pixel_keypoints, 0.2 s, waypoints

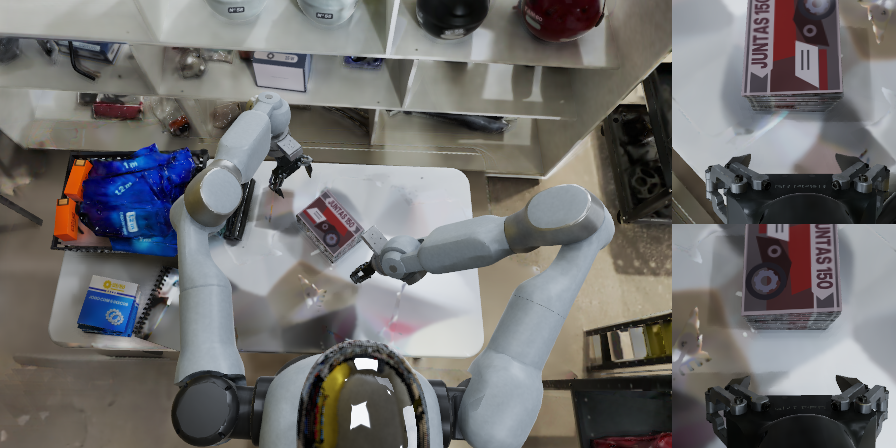R 84 109 1305, -19 12 97, 76 -61 22, 100. L -114 -105 1379, 18 53 83, -75 62 -23, 100. Camera 1333, 1 -34 -94

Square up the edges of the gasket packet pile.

R542557500513581499547538500 L451406501445465500478425501
